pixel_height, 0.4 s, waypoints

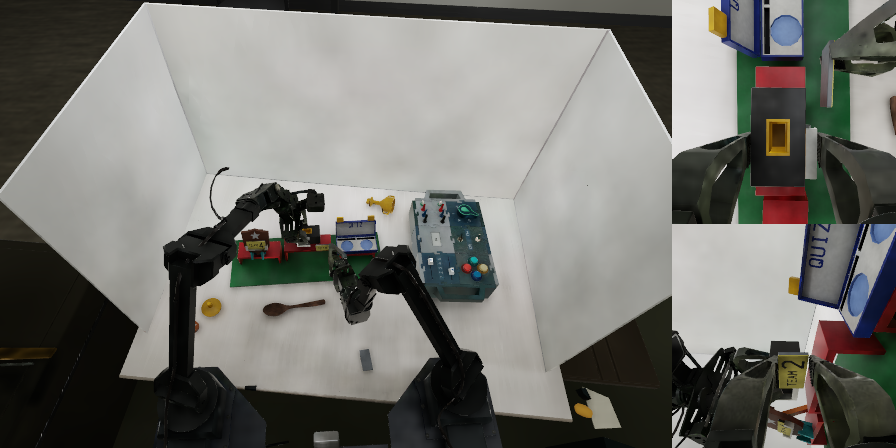R -6 954 574, -30 2 95, 4 100 -1, 27. L -88 935 618, 35 94 2, 6 -1 -100, 51. Camera 1059, 0 82 57, 100 -1 0

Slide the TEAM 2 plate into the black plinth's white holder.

R330248108500501505473 L305234125500500500458
